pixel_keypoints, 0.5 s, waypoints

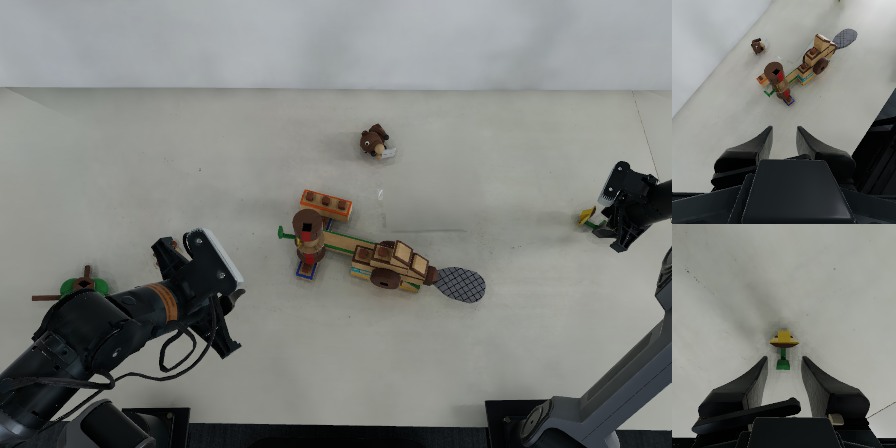R 511 -3 902, -21 26 94, 56 -75 34, 41. L -146 82 643, 35 -8 93, 57 81 -15, 29. Camera 849, 0 -42 -91

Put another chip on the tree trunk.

R816474510759519510770487508 L333621500404614499383566500
